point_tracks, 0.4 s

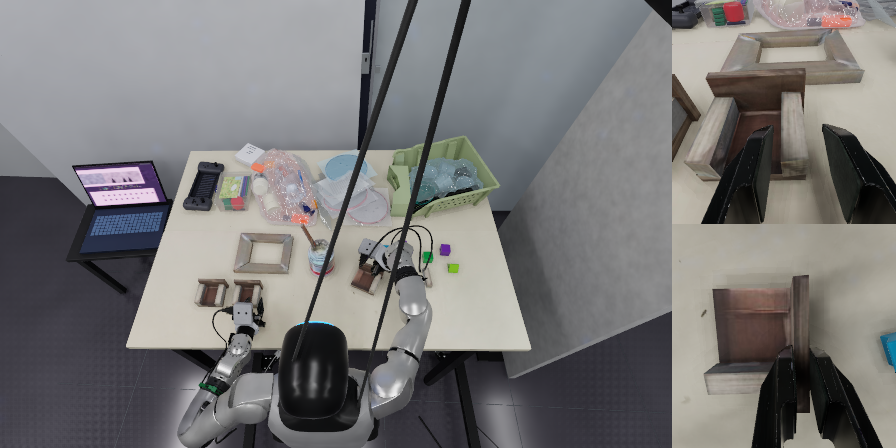R 120 140 1089, -34 37 86, 43 -75 50, 9. L -244 230 1042, 5 -63 77, 100 4 -4, 32. Camera 1034, -1 -55 -84
0: (392.6, 257.6, 0.986)
1: (372.3, 272.4, 1.082)
2: (375.8, 264.9, 1.096)
10: (244.7, 335.8, 0.949)
11: (263.5, 301.0, 1.041)
12: (246.2, 300.2, 1.043)

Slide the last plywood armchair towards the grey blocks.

0: (393.8, 258.2, 0.975)
1: (373.6, 274.0, 1.070)
2: (375.0, 268.4, 1.080)
10: (243.9, 324.5, 0.913)
11: (265.8, 289.6, 1.003)
12: (246.5, 288.8, 1.008)
